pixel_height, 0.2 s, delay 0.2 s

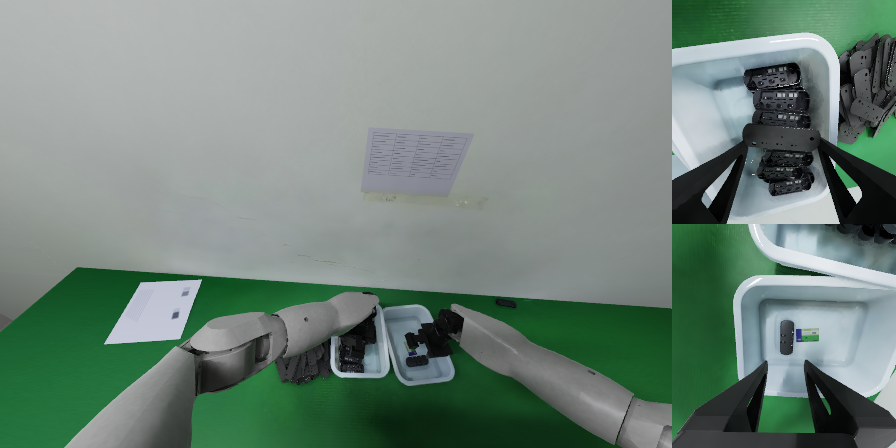R 331 847 321, -13 99 -1, -14 0 99, 45. L 84 875 364, -13 99 -10, -98 -12 16, 84. Base. Camera 985, 1 65 76, 100 -2 0

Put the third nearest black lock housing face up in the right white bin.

R426349138500500500501 L354341100499500501493 B500500500
